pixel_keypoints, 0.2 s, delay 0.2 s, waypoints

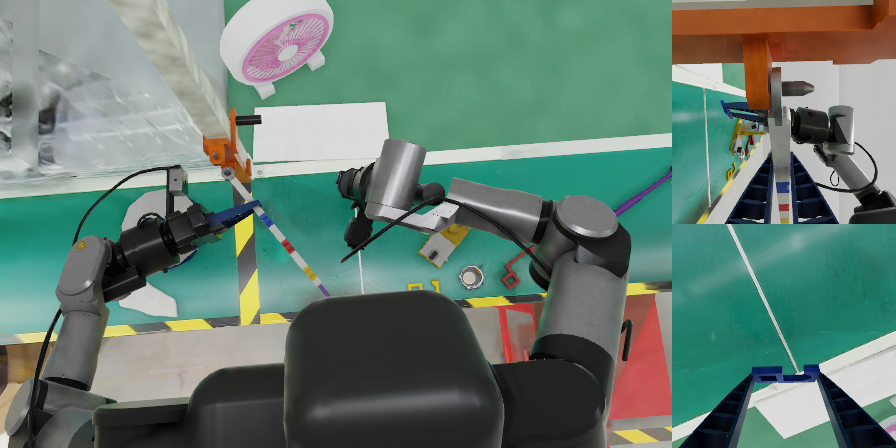R 51 -70 1114, -13 -2 99, -95 -29 -13, 61. L -143 -30 984, 91 -41 8, 1 -17 -98, 14. Camera 1147, 0 -17 -99

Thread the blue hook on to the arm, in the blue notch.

R559477477550496475531484479 L356515501418472508420475494
